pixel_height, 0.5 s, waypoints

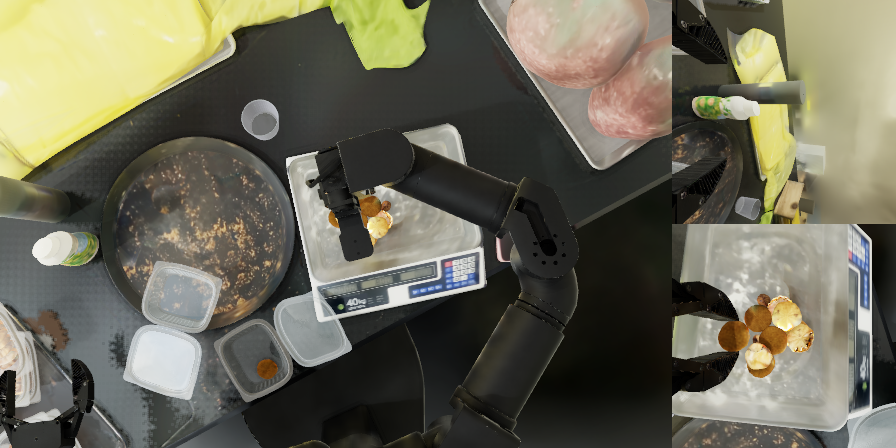R 27 1252 121, 12 99 1, -96 12 -26, 38. L -498 1124 -171, -16 27 95, 99 -2 17, 105. Camera 1396, 0 100 5, 100 0 0

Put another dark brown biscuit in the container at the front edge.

R346199194499500513493
